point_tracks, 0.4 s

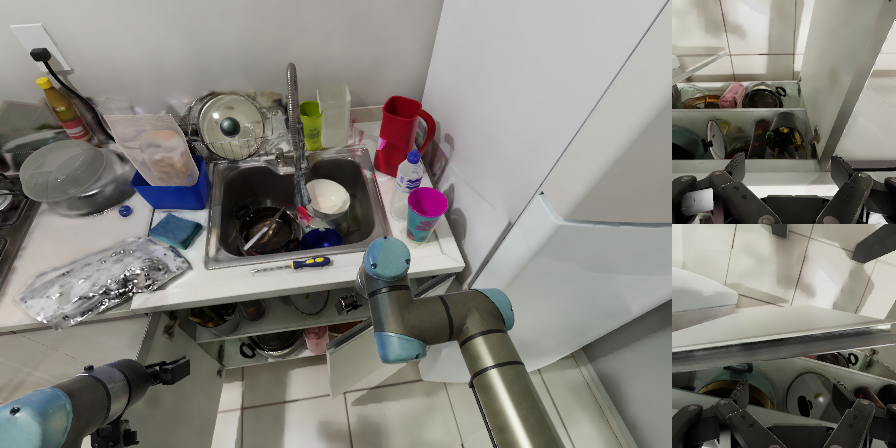R 68 195 836, -6 45 89, -92 32 -22, 87. L -337 268 652, -4 16 99, -99 9 -6, 88. Camera 1106, 0 -59 -81
0: (371.3, 289.9, 0.729)
1: (383.2, 295.6, 0.848)
2: (343.7, 311.8, 0.824)
10: (123.6, 383.6, 0.534)
11: (130.5, 367.9, 0.649)
12: (188.3, 361.5, 0.655)

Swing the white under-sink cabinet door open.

0: (371.5, 295.1, 0.745)
1: (383.4, 299.7, 0.864)
2: (344.3, 315.6, 0.840)
